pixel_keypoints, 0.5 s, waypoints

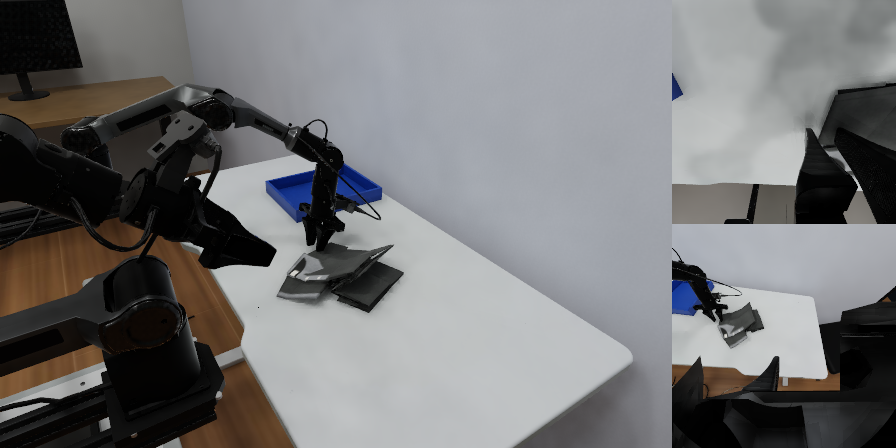R -106 13 504, 70 34 63, 55 31 -77, 100. L -47 47 1079, -19 92 33, 67 37 -65, 29. Camera 602, 0 -87 -50

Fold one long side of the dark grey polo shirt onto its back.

R303457500 L489462502486537504475526500
